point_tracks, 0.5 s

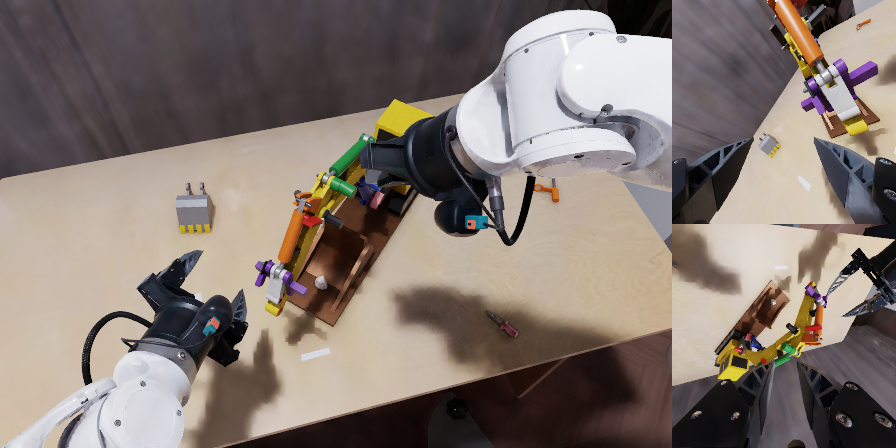R 57 -56 590, -39 15 91, -92 3 -40, 27. L -160 76 698, 17 -48 86, 65 71 27, 73. Camera 819, 0 -54 -84
0: (448.5, 144.3, 0.481)
1: (404.1, 174.8, 0.599)
2: (367.9, 174.4, 0.580)
10: (178.1, 341.4, 0.595)
11: (240.9, 304.1, 0.711)
12: (191.8, 256.9, 0.686)

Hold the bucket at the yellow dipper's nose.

0: (489.8, 171.4, 0.498)
1: (440.3, 202.2, 0.615)
2: (406.2, 187.4, 0.601)
10: (161.6, 284.4, 0.626)
11: (225.4, 267.7, 0.744)
12: (169.2, 231.6, 0.736)
